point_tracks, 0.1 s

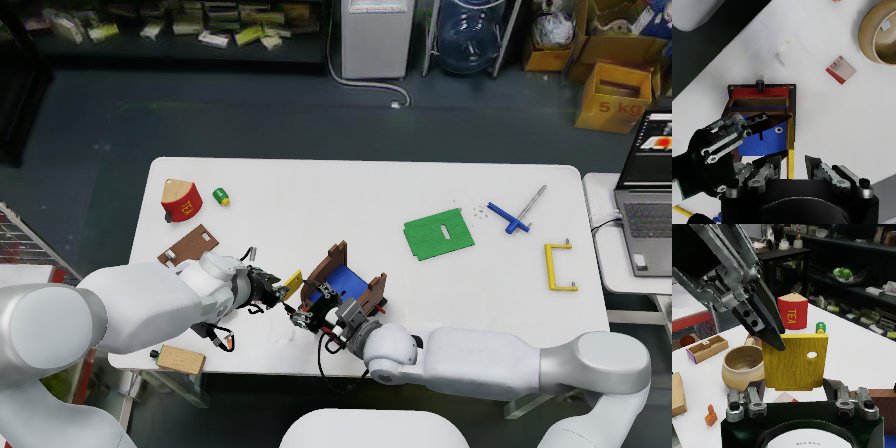R -90 147 1210, -63 -28 72, 67 -67 33, 64. L -109 125 1155, 35 6 94, -74 -59 31, 27. Camera 1338, -2 -46 -89
0: (329.1, 314.8, 1.124)
1: (280.4, 306.5, 1.197)
2: (307.5, 278.9, 1.224)
10: (254.5, 287.6, 1.042)
11: (274.6, 277.9, 1.162)
12: (291.1, 292.5, 1.147)

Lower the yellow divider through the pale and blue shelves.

0: (329.2, 314.8, 1.124)
1: (287.1, 299.7, 1.203)
2: (301.0, 285.6, 1.217)
10: (257.1, 287.6, 1.051)
11: (277.1, 278.0, 1.170)
12: (293.4, 292.4, 1.155)
